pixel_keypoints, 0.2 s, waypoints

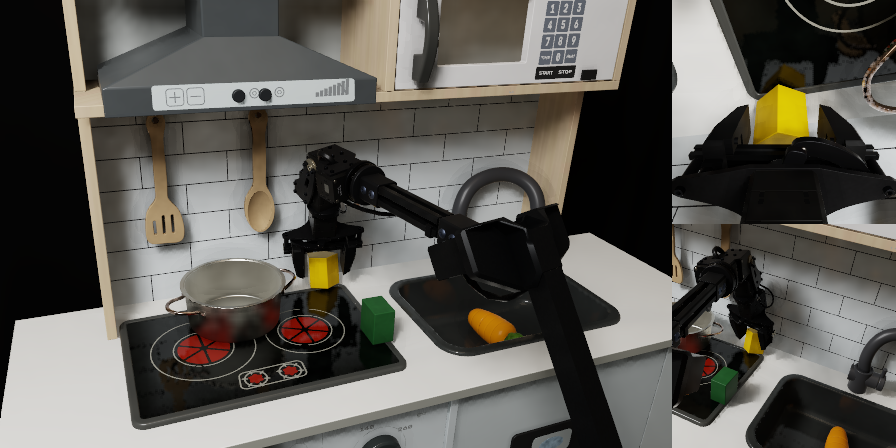R -18 52 807, -5 75 66, -98 8 -16, 52. Camera 467, 3 -92 -39

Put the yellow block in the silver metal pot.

R492454505513558503462565504
